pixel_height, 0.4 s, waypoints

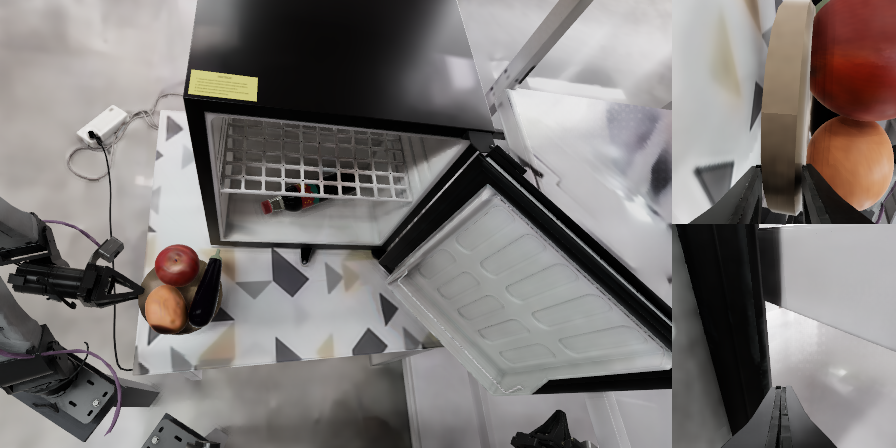R 576 678 -17, 60 4 80, 80 3 -60, 0. L -225 809 208, 98 19 -4, 19 -98 -2, 20. Camera 871, 20 88 44, 98 -22 0

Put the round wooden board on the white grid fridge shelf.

R559418192500500500500 L155281106493496492480
